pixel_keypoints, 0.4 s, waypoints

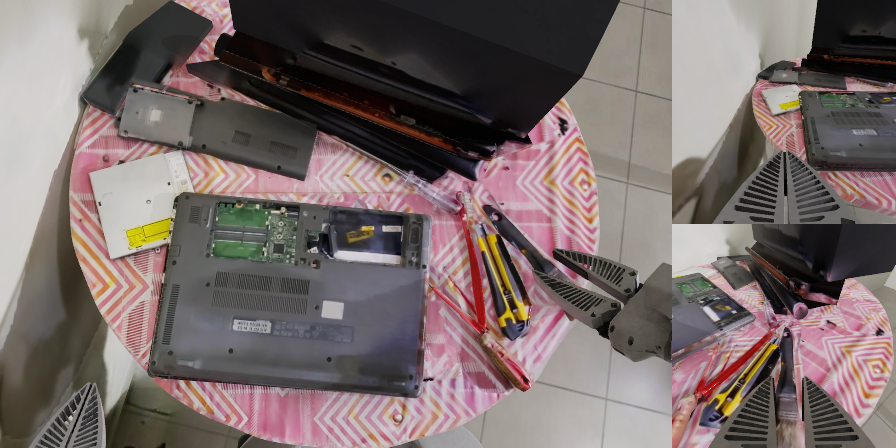R 297 60 768, -54 -36 76, 74 -63 22, 35. L -279 197 635, 0 -62 79, 100 7 6, 0. Base. Camera 770, 7 -27 -96

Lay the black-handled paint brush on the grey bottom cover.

R815623454722566464732551454 L212889503265759503244758503 B499500500
